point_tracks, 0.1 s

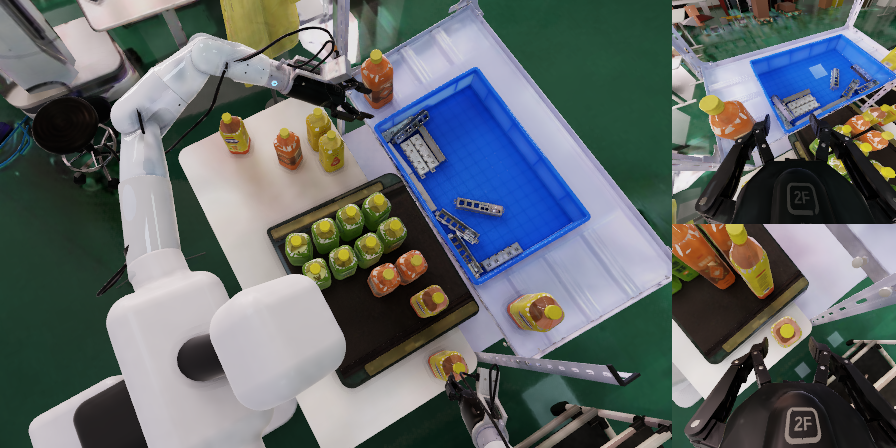R 347 414 1114, 7 -16 98, 98 18 -4, 65. L 88 -309 1070, 85 8 52, 6 96 -26, 66. Camera 1446, 0 -27 -96
0: (476.6, 404.1, 0.995)
1: (449.3, 374.9, 1.116)
2: (480.7, 381.2, 1.112)
10: (330.4, 92.9, 1.008)
11: (371.5, 119.4, 1.059)
12: (368.7, 89.8, 1.081)

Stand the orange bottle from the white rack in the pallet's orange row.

0: (476.6, 404.3, 0.995)
1: (449.1, 375.0, 1.116)
2: (480.8, 381.3, 1.112)
10: (325.2, 71.7, 0.998)
11: (369.5, 93.3, 1.049)
12: (362.1, 64.4, 1.071)
